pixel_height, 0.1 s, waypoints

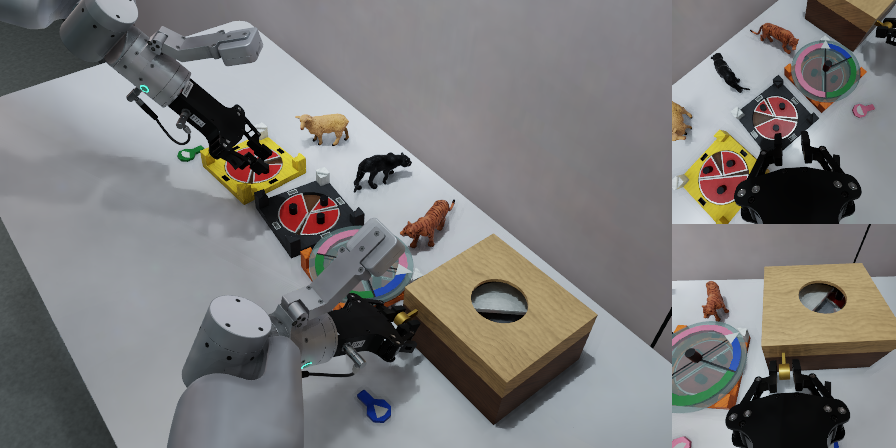R 75 648 494, 69 50 52, 60 0 -80, 19. L -106 585 722, 70 71 -10, -13 -1 -99, 22. Camera 717, 0 70 71, 100 0 0

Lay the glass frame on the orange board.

R401321069500500500481 L258157132500502500500
